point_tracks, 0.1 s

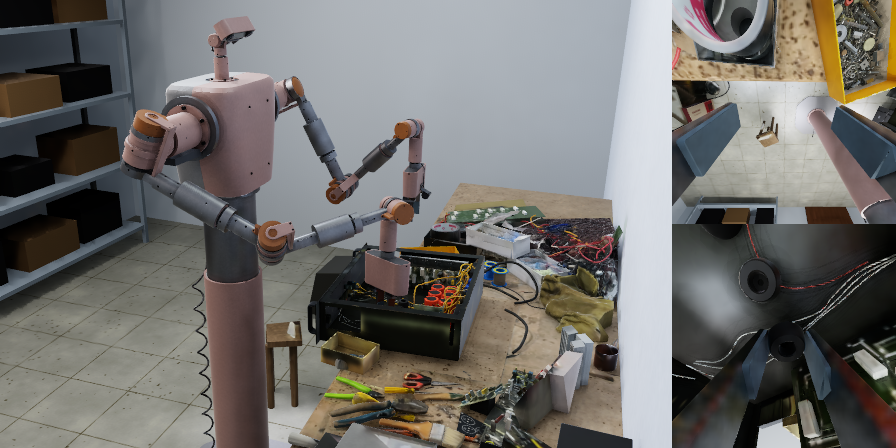R 127 237 1779, -3 97 24, 58 21 -78, 30. L 253 -34 2249, -1 95 32, -35 30 -89, 78. Camera 879, 0 -94 -34
0: (386.7, 271.0, 1.750)
1: (378.5, 311.8, 1.799)
2: (390.7, 317.9, 1.760)
10: (414.2, 178.6, 2.210)
11: (408.9, 218.1, 2.206)
12: (416.2, 209.6, 2.293)

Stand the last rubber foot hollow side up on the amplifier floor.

0: (387.6, 271.2, 1.749)
1: (380.9, 312.9, 1.792)
2: (390.3, 317.3, 1.763)
10: (414.3, 178.6, 2.210)
11: (408.9, 218.1, 2.205)
12: (416.2, 209.6, 2.292)
